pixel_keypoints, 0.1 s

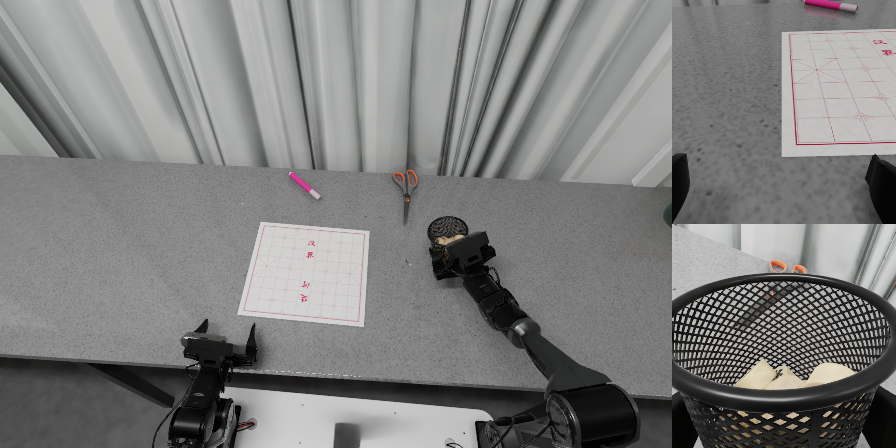R 274 54 945, -23 -48 85, 92 -39 3, 84. L -242 236 883, 7 -58 81, 99 14 1, 100. Camera 905, 0 -57 -82

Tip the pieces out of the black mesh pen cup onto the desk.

R630573489590549500618524495
